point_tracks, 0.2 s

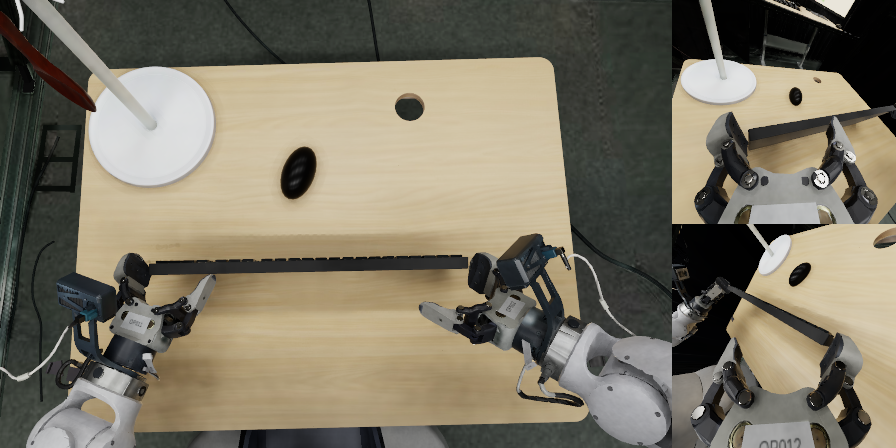R 141 78 717, -76 -42 50, 65 -41 64, 112. L -211 52 724, 35 -86 36, 90 21 -38, 113. Camera 873, -1 -19 -98
0: (529.8, 330.7, 0.657)
1: (416.0, 309.3, 0.674)
2: (468.9, 260.9, 0.759)
10: (132.9, 349.5, 0.681)
11: (218.0, 275.7, 0.699)
12: (138.4, 252.2, 0.749)

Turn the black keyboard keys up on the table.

0: (525.8, 357.9, 0.650)
1: (411.3, 337.2, 0.665)
2: (461.6, 286.1, 0.752)
10: (138.4, 376.6, 0.675)
11: (224.4, 302.7, 0.694)
12: (147.0, 276.9, 0.746)
